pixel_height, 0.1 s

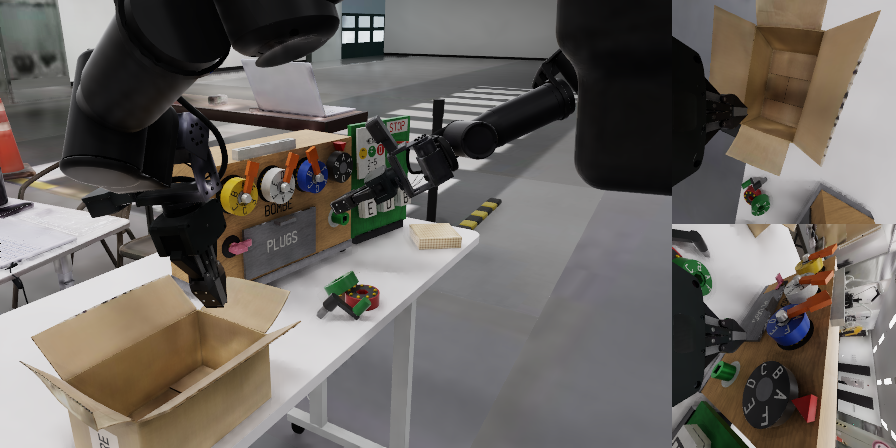R 7 351 1105, -86 50 12, 13 -1 99, 0. L -159 326 647, 21 98 7, 29 -13 95, 0. Camera 500, 0 33 94, 100 0 0

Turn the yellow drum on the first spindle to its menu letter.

R340204155496505499534 L218290178505495500540
